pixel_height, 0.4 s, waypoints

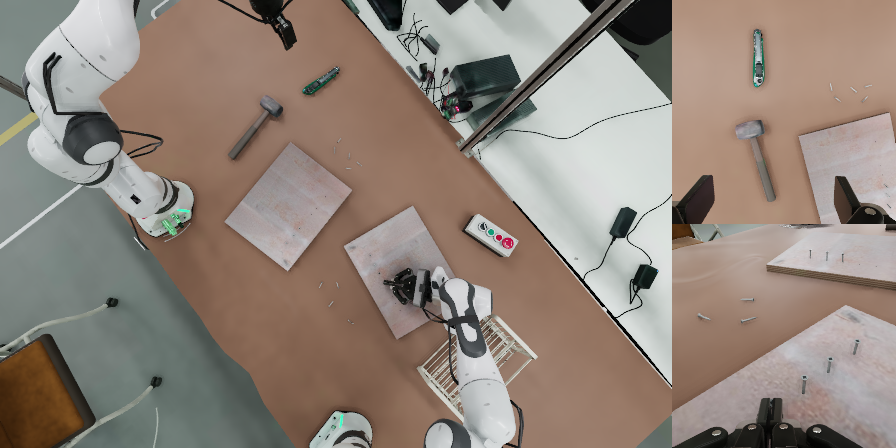R 187 1324 -67, -83 54 14, 19 4 98, 5. L -144 850 569, 5 100 -2, 60 -5 -80, 88. Camera 1357, 0 99 11, 100 0 0

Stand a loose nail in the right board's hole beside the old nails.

R388283036500500500497
